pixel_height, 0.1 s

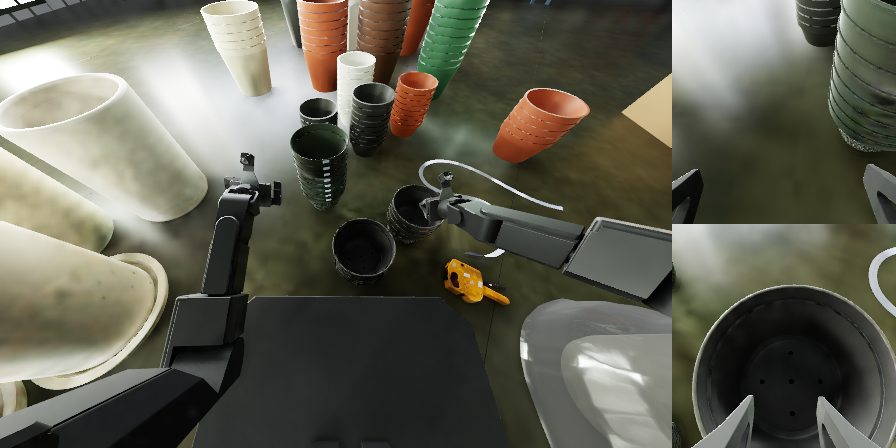R 310 524 382, -15 71 69, 98 -1 22, 40. L -235 438 396, -6 52 85, 99 14 -1, 99. Base. Camera 768, -1 86 50, 100 1 0

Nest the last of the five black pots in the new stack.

R423209245499498501501 L261185329500500500499 B500500500
